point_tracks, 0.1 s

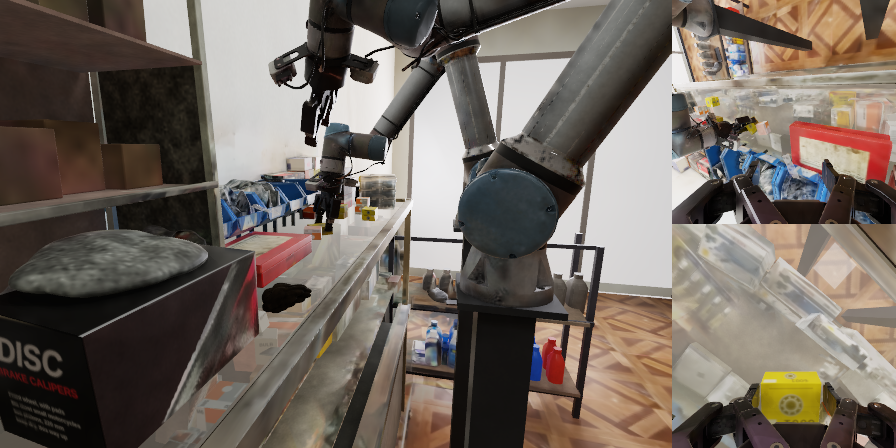R -41 12 1227, -16 98 11, 42 17 -89, 75. L -38 -183 787, -15 66 74, -32 67 -67, 74. Camera 264, 0 -98 -19
0: (328.9, 189.9, 1.213)
1: (317.2, 225.2, 1.269)
2: (329.1, 230.6, 1.185)
10: (324.8, 77.4, 0.699)
11: (308.8, 145.6, 0.756)
12: (325.0, 121.5, 0.818)

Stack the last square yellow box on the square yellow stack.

0: (328.9, 190.0, 1.213)
1: (319.7, 226.3, 1.251)
2: (326.3, 229.4, 1.203)
10: (324.9, 77.5, 0.699)
11: (308.8, 145.7, 0.756)
12: (325.1, 121.6, 0.818)
